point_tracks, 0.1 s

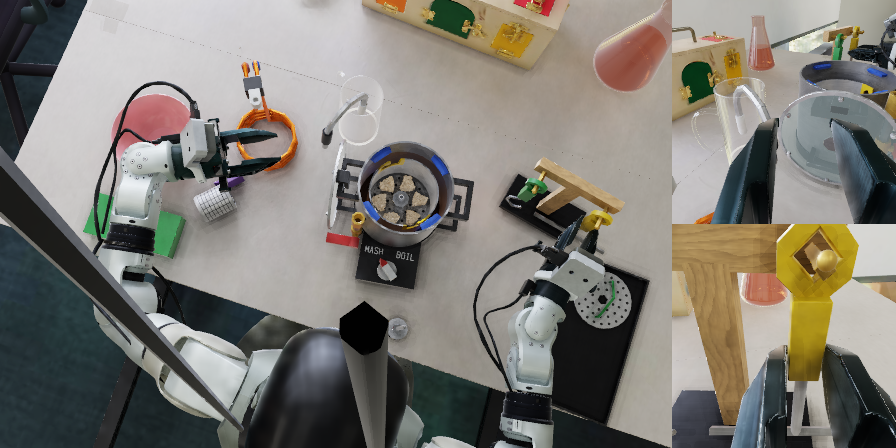R 359 5 852, 52 -83 21, 86 51 -10, 16. L -90 -104 813, 99 -16 3, 16 97 -19, 29. Camera 936, 0 -20 -98
0: (548.9, 298.6, 0.827)
1: (574.5, 220.9, 0.854)
2: (596.7, 233.5, 0.851)
10: (183.5, 161.8, 0.809)
11: (273.2, 165.1, 0.808)
12: (268.1, 131.3, 0.817)

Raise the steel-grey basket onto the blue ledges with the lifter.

0: (549.6, 299.9, 0.825)
1: (579.9, 224.7, 0.852)
2: (592.4, 231.8, 0.850)
10: (183.6, 161.7, 0.809)
11: (273.3, 165.3, 0.808)
12: (268.2, 131.1, 0.817)
